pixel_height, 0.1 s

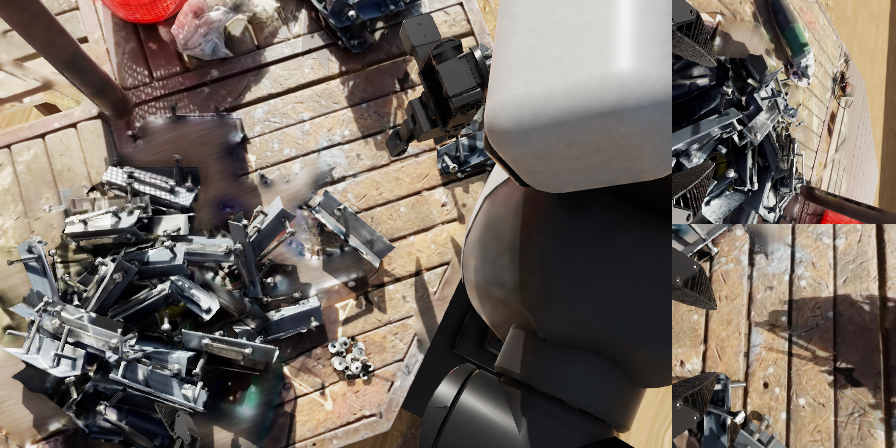R 139 1074 314, -9 99 -7, 94 11 33, 63. L -292 957 -126, -56 58 60, 73 0 69, 92. Camera 1165, 0 99 17, 100 0 0

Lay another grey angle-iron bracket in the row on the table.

R431133093501511496498
